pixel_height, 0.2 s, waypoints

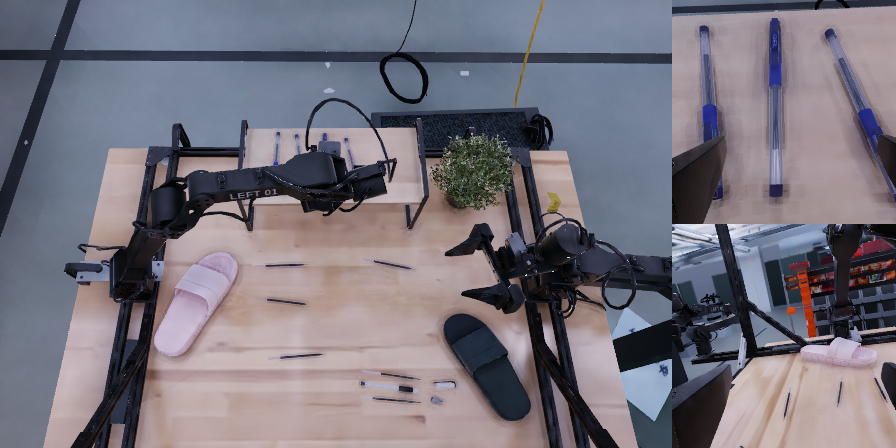R 236 831 272, -98 -9 -20, -22 20 96, 80. L -5 858 500, 3 74 67, 100 -1 -3, 80. Camera 1051, 1 91 41, 100 -1 0

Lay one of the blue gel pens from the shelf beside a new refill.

R459273220 L329173192500499500460
